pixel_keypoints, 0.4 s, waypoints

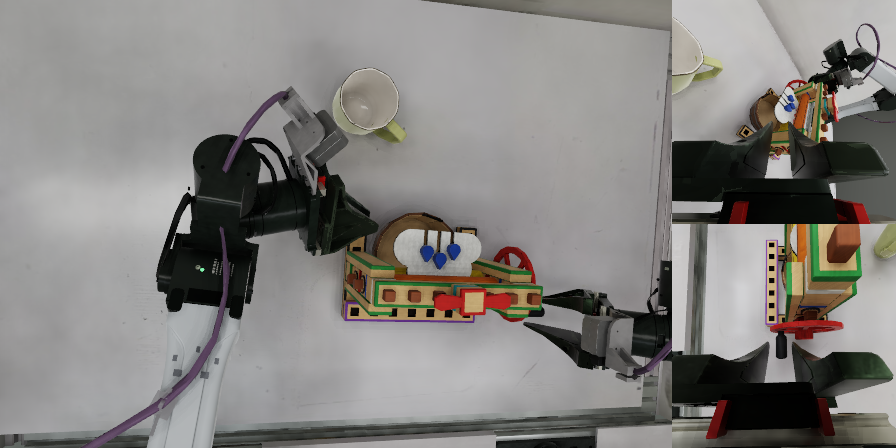R 300 136 650, -90 -6 43, 5 -100 -4, 36. L 36 -11 538, 92 -17 35, 37 63 -68, 22. Camera 702, 16 5 -98

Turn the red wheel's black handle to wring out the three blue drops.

R792654498697660499699609499 L435512500537505497521471503
